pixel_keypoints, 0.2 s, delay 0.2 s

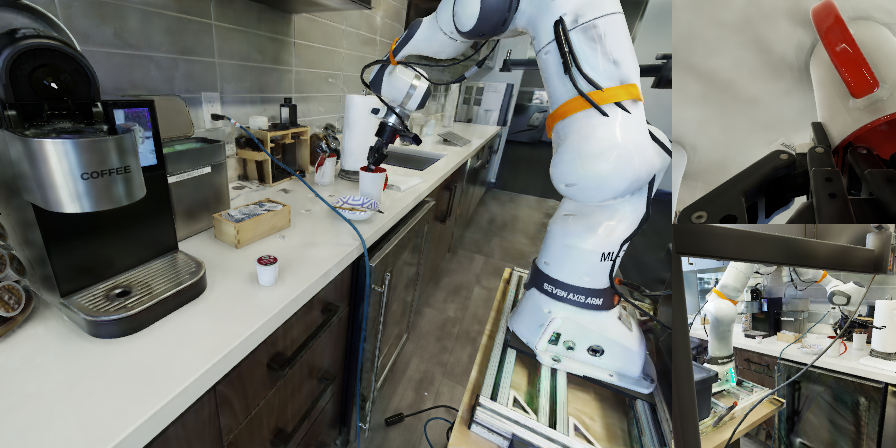R 111 -179 1110, -42 87 25, 20 36 -91, 8. Camera 376, 6 -91 -41

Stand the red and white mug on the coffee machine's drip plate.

R551337467533389465535389473
